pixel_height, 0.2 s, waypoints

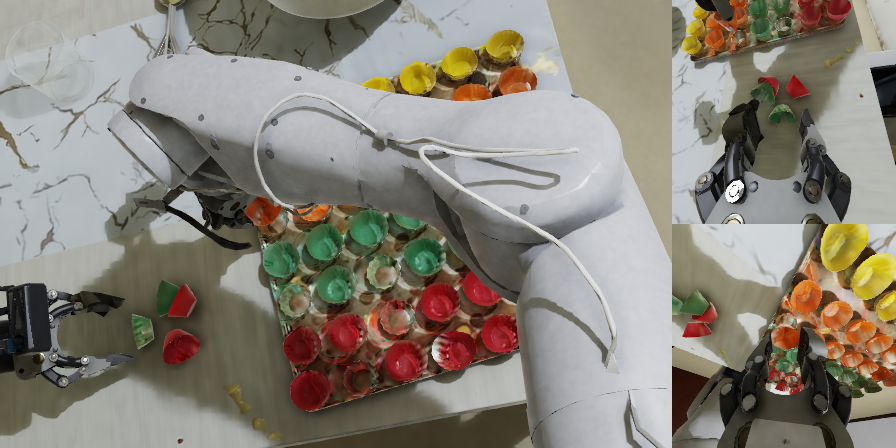R -311 808 300, -11 99 3, 71 6 70, 36. L -482 829 173, 83 52 20, 13 16 -98, 50. Camera 874, -25 92 31, 96 27 0

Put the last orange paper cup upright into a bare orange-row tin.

R260208062500500500499 L120332042500499500501
